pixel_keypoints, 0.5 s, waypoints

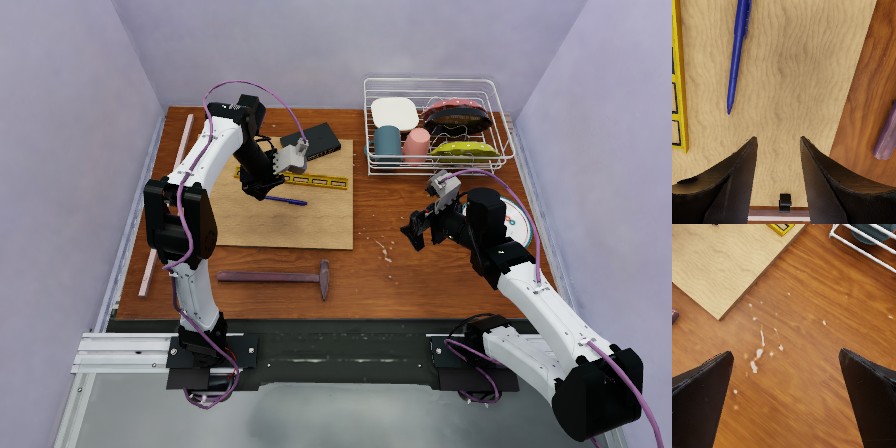R 189 -13 899, -58 -40 71, 78 -53 34, 85. L -184 -83 967, 30 47 83, 9 85 -51, 33. Camera 936, 3 -49 -87

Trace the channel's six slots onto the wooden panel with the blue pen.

R622525500564511499597473501 L401406498426464497427435500
